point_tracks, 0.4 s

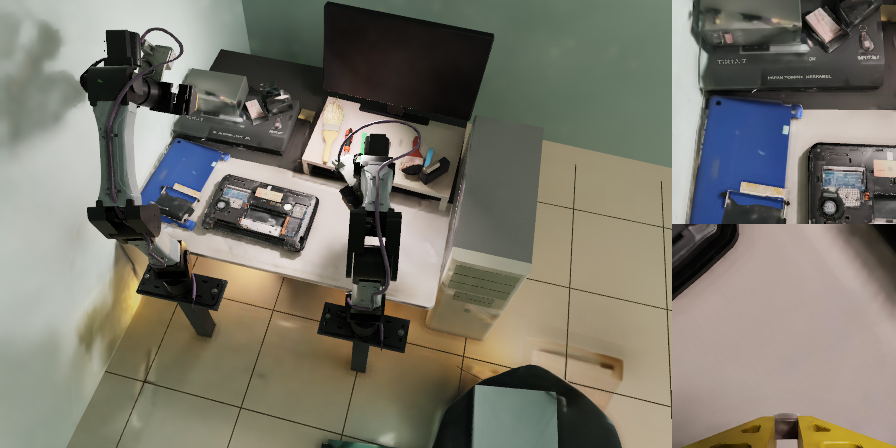R 45 -60 1409, -25 22 94, 80 -51 33, 8. L -364 -274 1217, 16 -12 98, 97 19 -13, 94. Camera 1284, 0 -51 -86
0: (368.5, 186.8, 1.296)
1: (349.4, 202.9, 1.405)
2: (358.1, 197.4, 1.414)
10: (139.8, 91.0, 1.099)
11: (192.4, 101.2, 1.209)
12: (143.0, 92.8, 1.224)

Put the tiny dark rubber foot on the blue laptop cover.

0: (365.7, 185.8, 1.297)
1: (348.1, 201.0, 1.407)
2: (354.4, 197.1, 1.414)
10: (140.0, 91.1, 1.099)
11: (192.5, 101.2, 1.209)
12: (143.1, 92.8, 1.224)
